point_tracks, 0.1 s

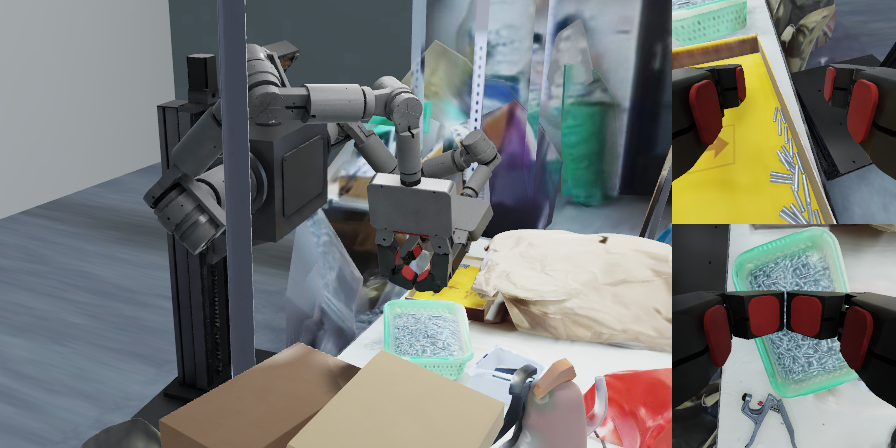R 182 146 1762, 11 81 58, 93 12 -36, 1. L 210 145 2083, -53 73 -44, -76 -16 63, 106. Base. Head 0 30. Camera 884, 0 -94 -34
0: (414.7, 246.9, 1.693)
1: (413.1, 289.0, 1.766)
2: (422.3, 290.5, 1.758)
10: (437.5, 245.3, 2.136)
11: (396.8, 274.2, 2.123)
12: (436.1, 284.1, 2.043)
base: (0.000, 0.000, 0.000)
head: (0.000, 0.524)

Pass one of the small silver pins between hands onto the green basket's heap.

0: (414.7, 246.9, 1.693)
1: (413.5, 289.0, 1.766)
2: (422.1, 290.4, 1.758)
10: (437.8, 246.5, 2.126)
11: (397.4, 276.0, 2.111)
12: (437.6, 285.7, 2.034)
base: (0.000, 0.000, 0.001)
